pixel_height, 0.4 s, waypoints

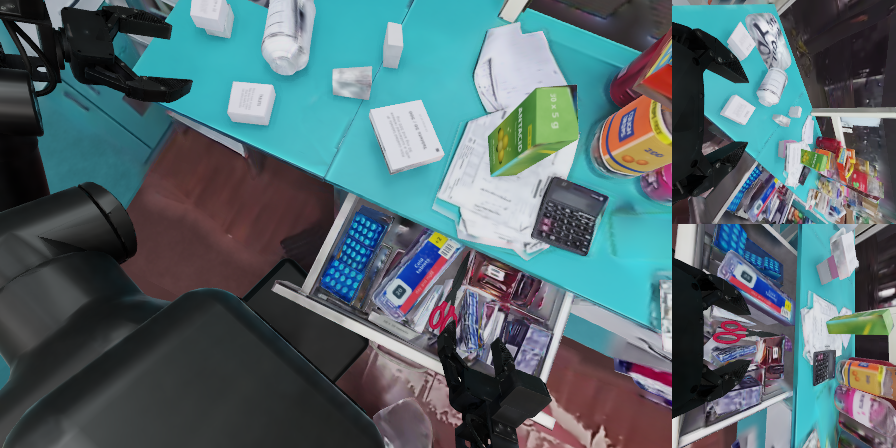R 270 665 -84, 27 71 65, 93 0 -38, 84. L -242 472 370, 75 59 32, 39 0 -92, 103. Camera 668, 0 98 19, 100 0 0

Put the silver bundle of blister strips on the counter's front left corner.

R473332003500500500502 L194063186500505503500
